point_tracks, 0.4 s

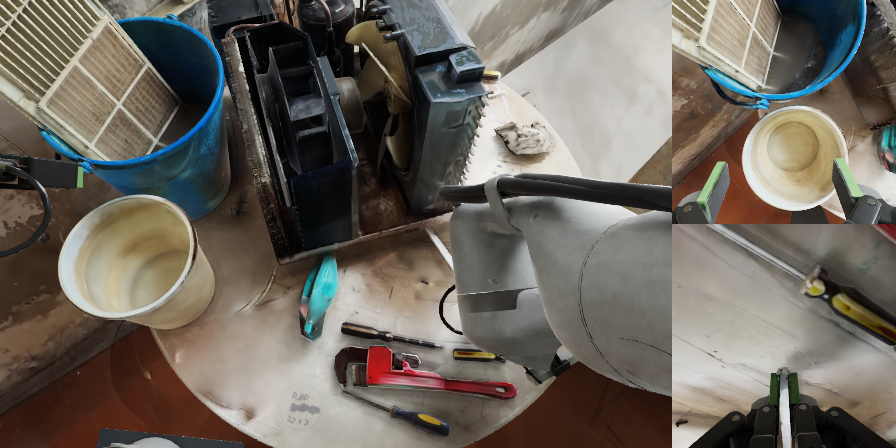R 255 137 814, -8 18 98, -87 46 -16, 11. L -341 -57 548, 8 -4 100, 99 8 -7, 90. Camera 837, -5 -41 -91
0: (515.6, 302.3, 0.696)
1: (491.5, 299.4, 0.816)
2: (476.5, 308.3, 0.811)
10: (-50.4, 166.2, 0.429)
11: (87.1, 178.0, 0.544)
12: (-3.1, 171.5, 0.552)

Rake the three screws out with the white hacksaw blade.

0: (536.9, 297.3, 0.696)
1: (500.7, 299.4, 0.814)
2: (494.4, 308.3, 0.808)
10: (-50.4, 166.2, 0.429)
11: (87.4, 178.0, 0.544)
12: (-3.4, 171.5, 0.552)
